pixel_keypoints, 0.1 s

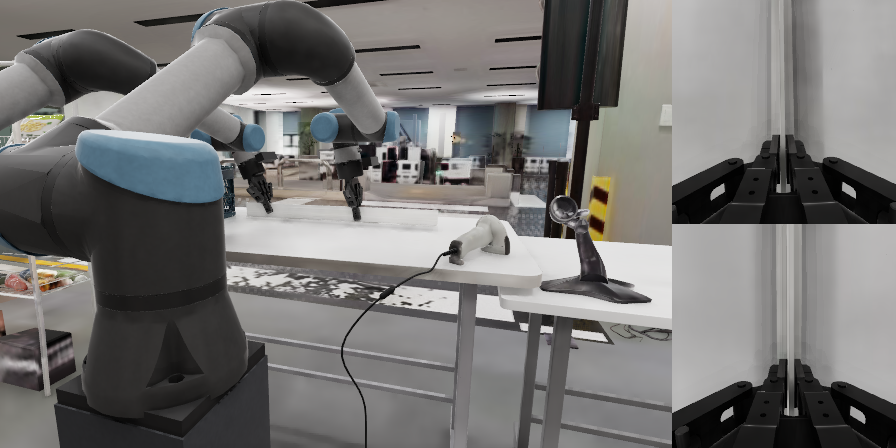R 62 -31 1184, 17 98 12, -32 17 -93, 4. L -214 -54 1274, 40 91 5, -32 19 -93, 4. Camera 225, 0 -98 -19

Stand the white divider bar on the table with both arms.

R514428501521488497520489504 L418426500432479503434477496
